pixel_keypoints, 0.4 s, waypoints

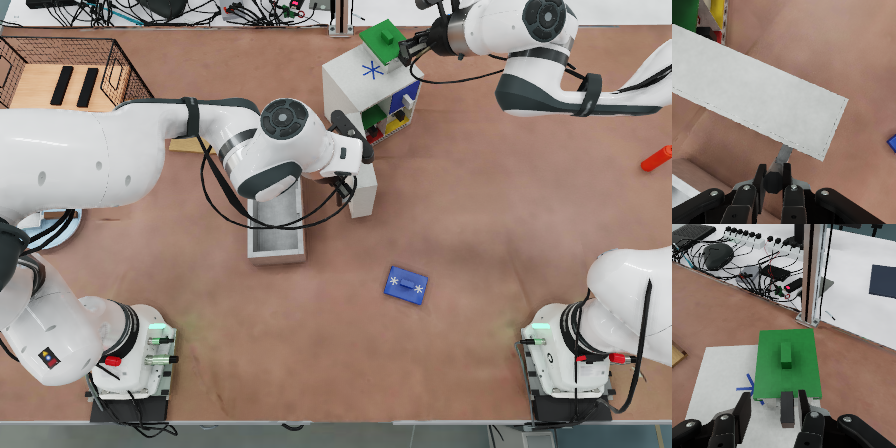R 167 -406 894, -40 -30 86, 83 -51 21, 44. L 6 -96 927, 25 17 95, 57 77 -29, 18. Camera 1044, 0 -34 -94

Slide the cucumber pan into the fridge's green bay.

R612221504568239507589223504 L488413500504441503500432497
